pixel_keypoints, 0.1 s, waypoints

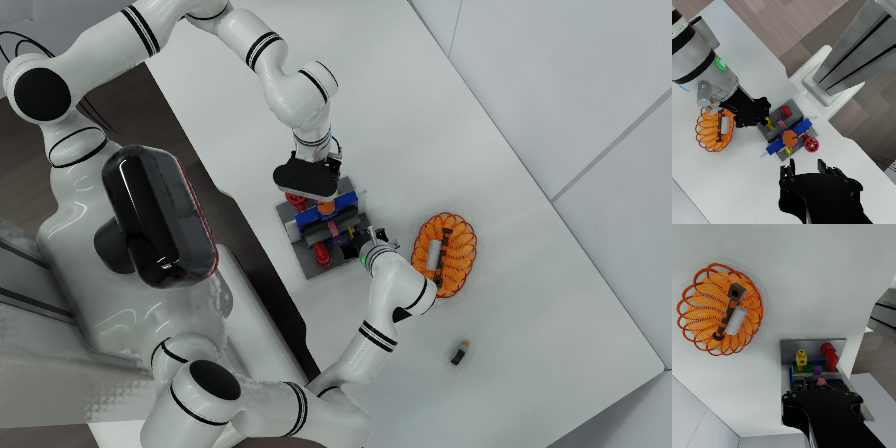R 41 24 1275, -20 -22 96, -92 39 -10, 0. L -36 -90 1200, 1 27 96, -97 -22 7, 43. Camera 1347, -1 -27 -96

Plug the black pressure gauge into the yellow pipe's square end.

R538549497537517499510536497 L479390500462421500499432500
